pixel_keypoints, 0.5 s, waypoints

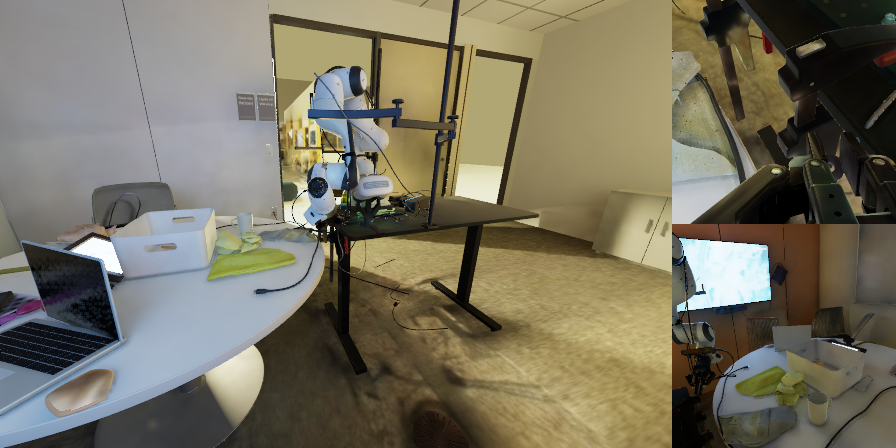R -21 -3 1111, 11 34 93, 98 8 -15, 17. Camera 445, 0 -96 -30

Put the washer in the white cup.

R442457578451484549453485545
